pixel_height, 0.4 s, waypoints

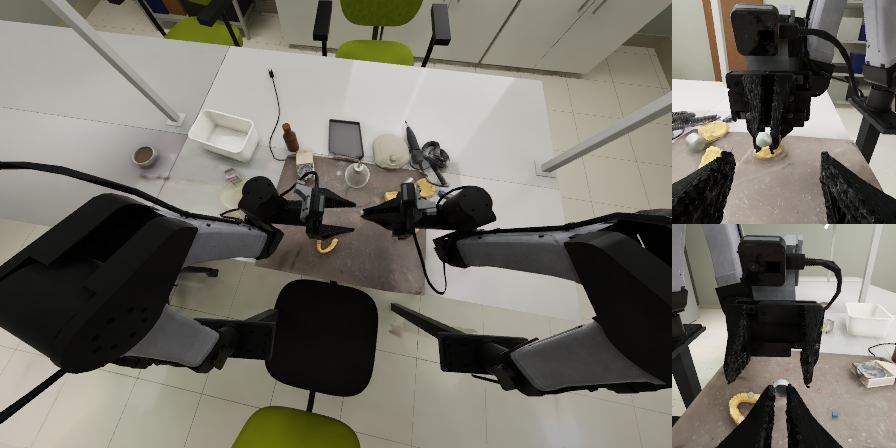R 63 401 139, -100 0 5, 5 2 100, 10. L 23 402 132, 100 1 -8, -8 -1 -100, 57. Camera 528, -2 96 28, 100 2 0

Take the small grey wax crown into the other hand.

R367214127500500500497 L351214126499498500499
